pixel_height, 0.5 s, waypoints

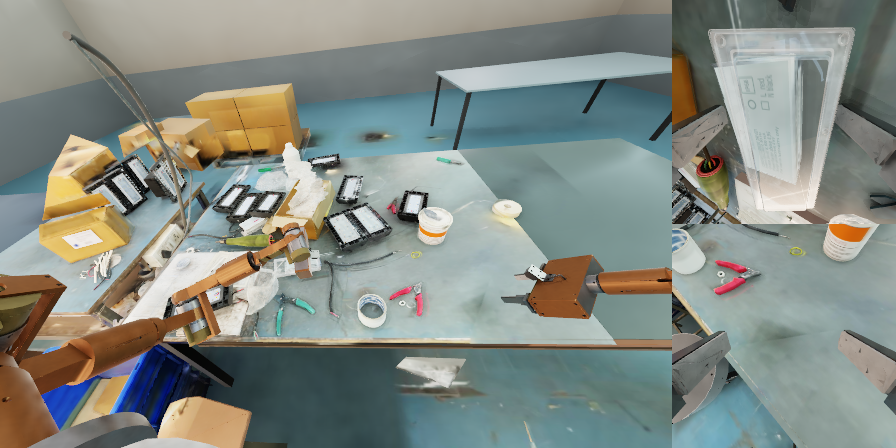R 416 570 338, -44 77 46, 73 1 68, 84. L -179 667 548, -6 93 36, 13 36 -92, 84. Base. Head 19 43. Camera 705, -7 66 75, 99 10 0

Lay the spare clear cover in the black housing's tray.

R515288135 L305259056500500501477 B500500500
